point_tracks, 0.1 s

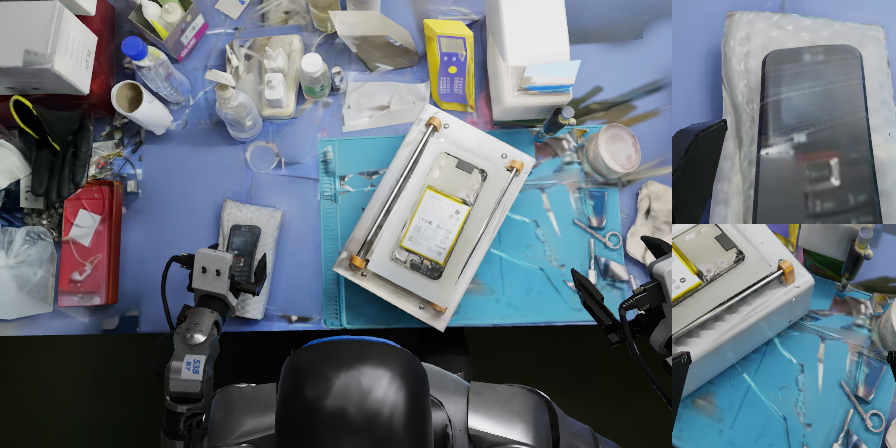R 304 40 569, -29 -63 72, 91 -42 0, 82. L -153 47 822, 21 -67 71, 97 19 -11, 75. Camera 847, -8 -11 -99
0: (701.8, 348.2, 0.482)
1: (571.9, 280.0, 0.569)
2: (656.4, 240.9, 0.569)
10: (209.6, 314.3, 0.736)
11: (268.1, 260.2, 0.816)
12: (210.4, 248.1, 0.827)

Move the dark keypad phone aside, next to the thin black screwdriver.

10: (210.8, 312.7, 0.738)
11: (269.3, 259.0, 0.818)
12: (212.0, 246.5, 0.829)
